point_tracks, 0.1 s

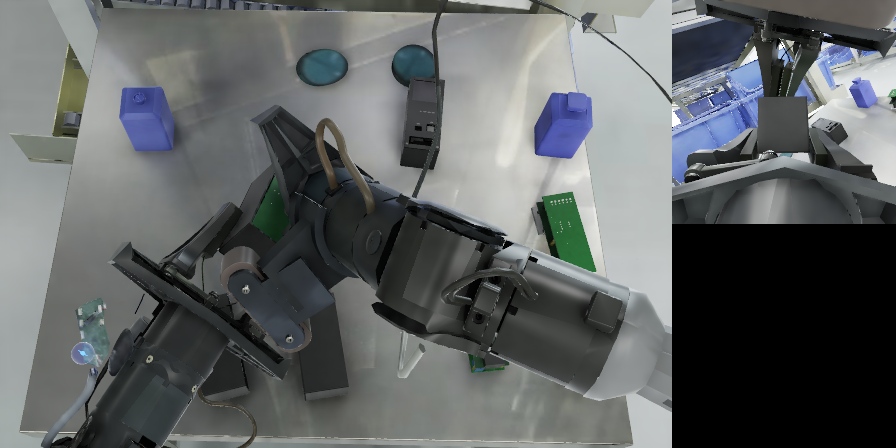R -30 -32 558, -39 -26 89, 53 73 44, 0. L -68 14 572, 48 -79 38, 73 60 32, 40. Camera 712, 2 -41 -91
0: (360.9, 222.7, 0.451)
1: (290.8, 174.6, 0.553)
2: (304.6, 193.5, 0.562)
10: (167.7, 368.1, 0.527)
11: (280.2, 262.7, 0.582)
12: (223.6, 218.7, 0.563)

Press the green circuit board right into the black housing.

0: (346.8, 233.1, 0.459)
1: (278.9, 184.6, 0.561)
2: (292.8, 203.0, 0.569)
10: (168.5, 368.4, 0.527)
11: (262.2, 249.0, 0.577)
12: (243.4, 234.4, 0.571)
